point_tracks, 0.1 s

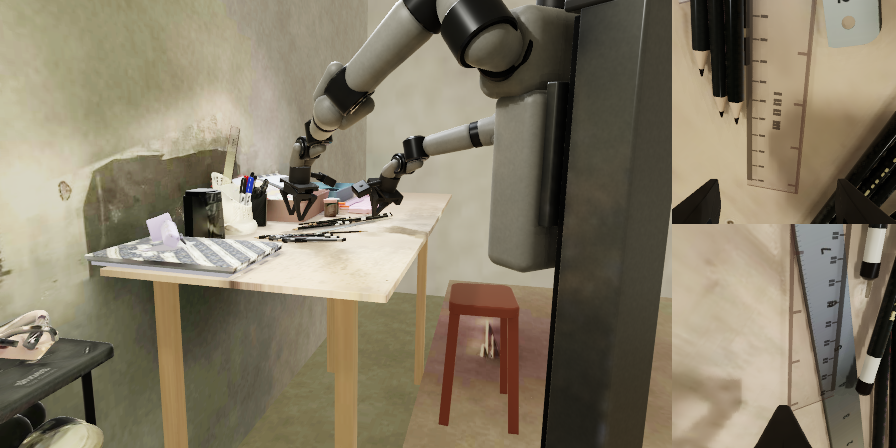R 116 -33 1464, -28 79 54, -49 -61 63, 0. L -107 -28 1345, -11 94 33, 58 33 -75, 46. Camera 268, 0 -98 -18
0: (389.3, 178.7, 1.399)
1: (377.3, 214.9, 1.458)
2: (373.6, 210.9, 1.470)
10: (300.1, 170.7, 1.306)
11: (302.8, 217.7, 1.321)
12: (290.2, 210.1, 1.369)

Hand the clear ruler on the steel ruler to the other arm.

0: (389.9, 178.4, 1.402)
1: (377.9, 214.4, 1.462)
2: (374.3, 210.3, 1.474)
10: (300.6, 172.1, 1.305)
11: (303.4, 219.1, 1.319)
12: (290.9, 211.7, 1.368)
